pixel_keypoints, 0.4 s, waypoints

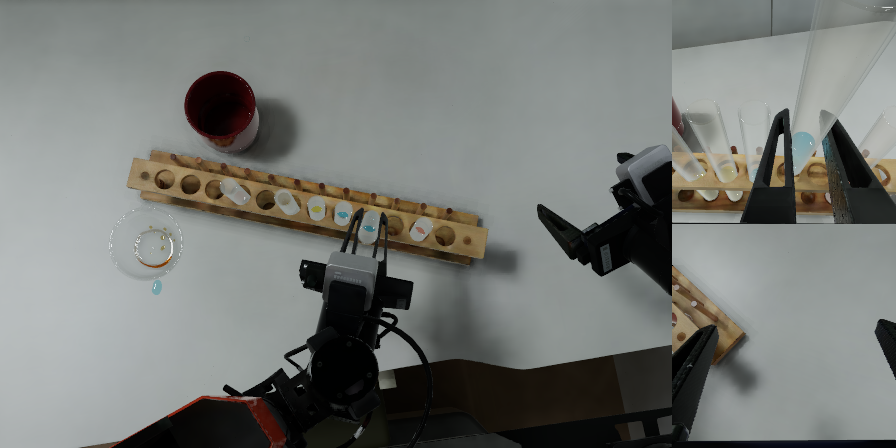R 255 -37 784, -42 -54 73, 85 -52 10, 94. L 34 -1 767, 21 -93 31, 98 19 -11, 17. Camera 935, 0 -17 -99

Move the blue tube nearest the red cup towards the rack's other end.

R835546500701491500796400500 L508663538543500543522493540
